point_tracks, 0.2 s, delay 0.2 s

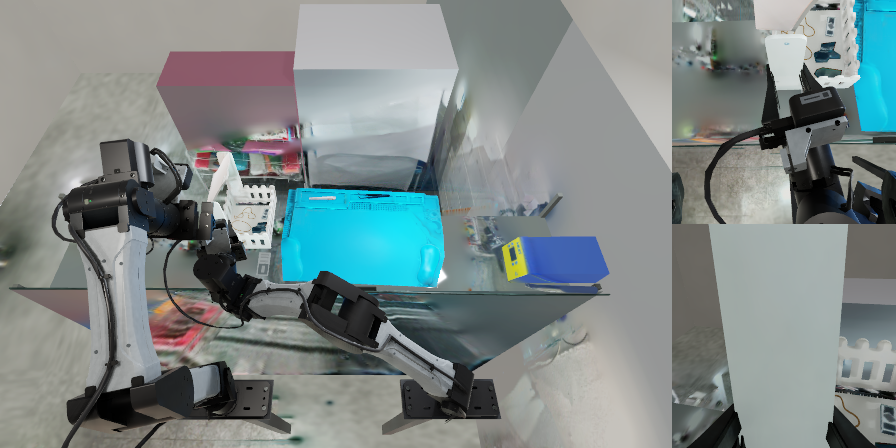R -283 7 890, -23 -79 57, 97 -19 13, 38. L -288 -1 692, 0 8 100, 100 2 0, 98. Camera 886, 0 -54 -84
0: (223.4, 268.8, 0.822)
1: (208.7, 229.2, 0.887)
2: (232.8, 224.7, 0.894)
10: (153.7, 216.9, 0.573)
11: (216.1, 223.8, 0.692)
12: (154.2, 222.7, 0.693)

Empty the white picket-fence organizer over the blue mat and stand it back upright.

0: (259.5, 261.4, 0.836)
1: (242.7, 222.7, 0.896)
2: (250.6, 220.3, 0.900)
10: (153.6, 216.9, 0.573)
11: (216.1, 223.7, 0.692)
12: (154.2, 222.7, 0.692)
